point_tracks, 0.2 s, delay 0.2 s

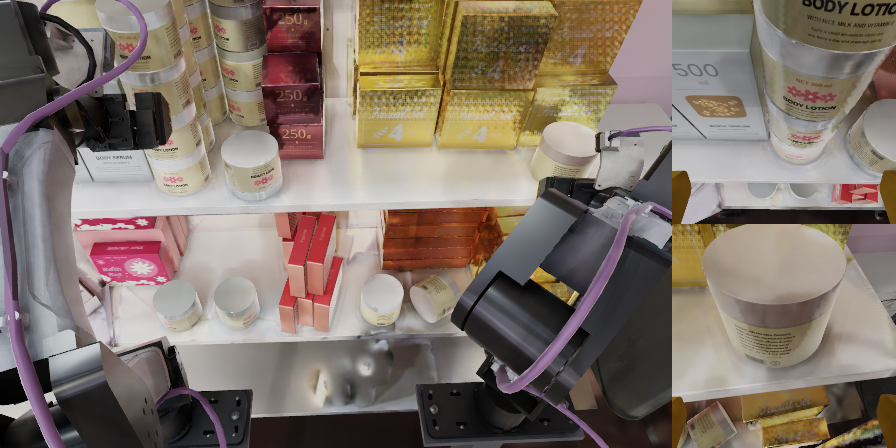R 375 -51 735, 9 -33 94, 100 5 -8, 93. L -277 -131 613, -3 -23 97, 100 -4 2, 93. Camera 567, 0 -67 -75
0: (621.3, 214.9, 0.623)
1: (546.4, 188.4, 0.740)
2: (624.2, 191.3, 0.731)
10: (66.9, 121.8, 0.496)
11: (160.8, 117.8, 0.614)
12: (70.3, 121.3, 0.612)

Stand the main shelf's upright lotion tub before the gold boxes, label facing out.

0: (624.8, 205.2, 0.618)
1: (547.9, 178.3, 0.733)
2: (626.6, 177.0, 0.724)
